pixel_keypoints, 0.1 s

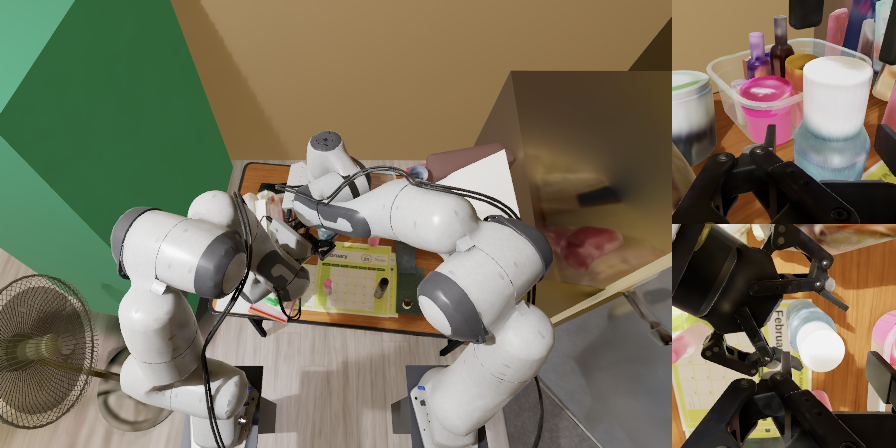R -30 -24 1165, -2 46 89, 13 -88 46, 60. L -27 11 1238, 63 -51 58, 75 59 -30, 76. Camera 1207, 1 -47 -88

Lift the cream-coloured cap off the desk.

R503458478501506482503477477 L466538499504522498479492500
